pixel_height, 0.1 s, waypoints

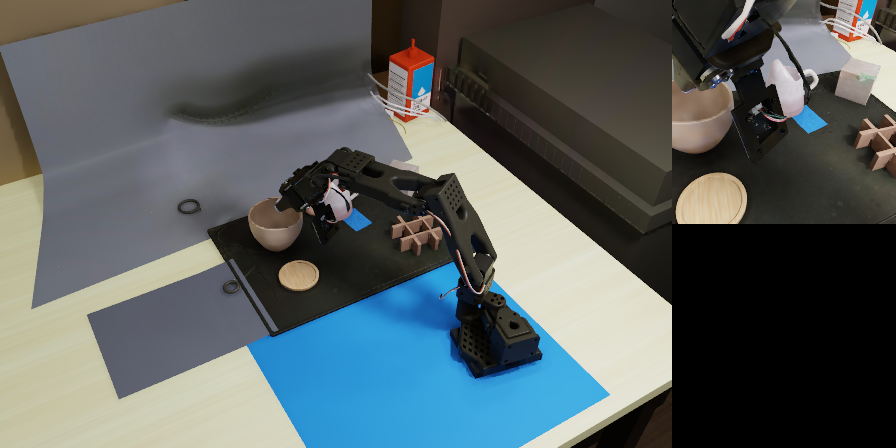R -89 664 791, -55 76 35, 54 0 84, 9. Camera 758, 0 66 75, 100 0 0

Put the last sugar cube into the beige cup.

R277209089500499500491
